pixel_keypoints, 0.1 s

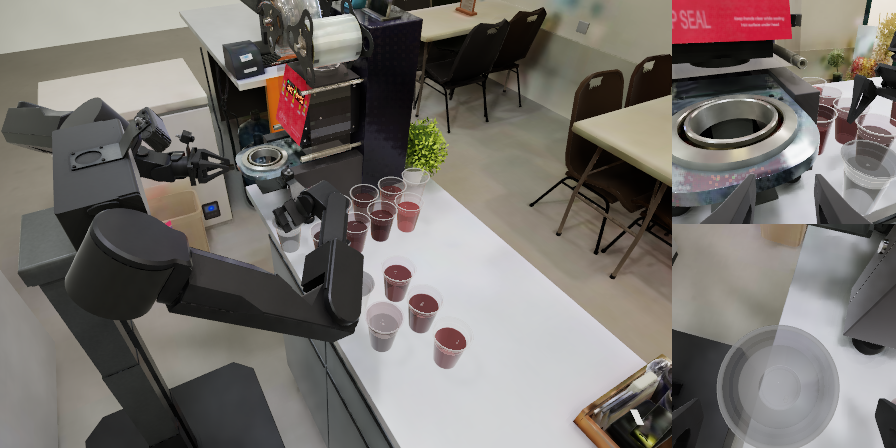R -113 -26 1157, -43 22 87, 74 -47 48, 99. L -308 -163 1198, 99 -5 12, 12 65 -75, 32. Camera 882, 0 -75 -66

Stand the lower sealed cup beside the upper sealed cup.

R473474512438507508474476512 L348418515391420526393413506
